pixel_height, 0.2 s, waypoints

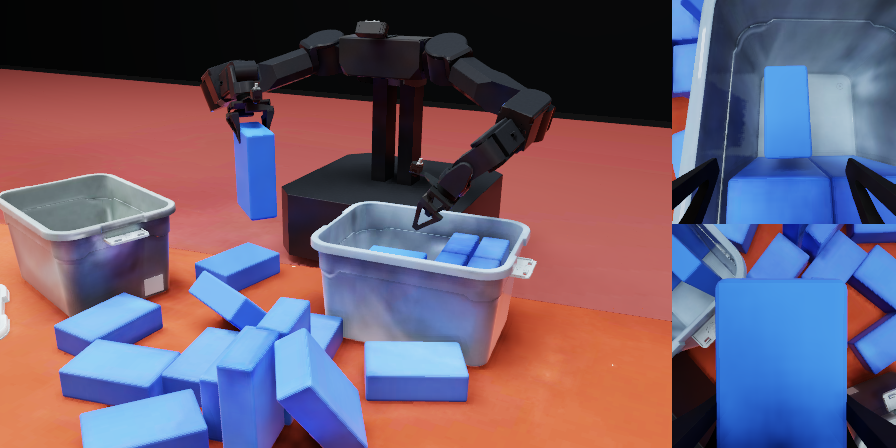R -212 382 1690, 15 92 -37, -93 0 -37, 67. L 212 545 1530, -53 82 24, 40 -1 92, 98. Camera 879, 0 34 94, 100 0 0

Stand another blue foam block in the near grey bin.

R270136501499489500459 L431217341500498499502
